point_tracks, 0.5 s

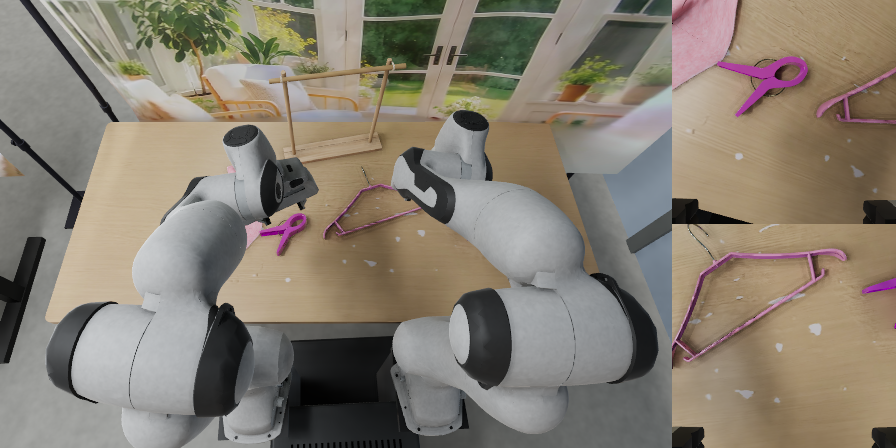R 226 -59 1030, -11 50 86, 98 22 0, 78. L -128 -27 1018, 18 50 85, 91 -41 5, 78. Camera 1154, 0 -46 -89
0: (442.6, 171.3, 0.927)
1: (407.5, 196.2, 1.030)
2: (445.9, 204.7, 1.030)
10: (268.2, 184.7, 0.917)
11: (302.1, 204.8, 1.020)
12: (265.8, 221.1, 1.016)

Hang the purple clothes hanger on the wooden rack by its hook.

0: (441.8, 164.8, 1.036)
1: (408.4, 185.9, 1.136)
2: (435.4, 202.5, 1.126)
10: (309.4, 186.9, 1.013)
11: (339.0, 197.6, 1.115)
12: (320.6, 222.8, 1.102)
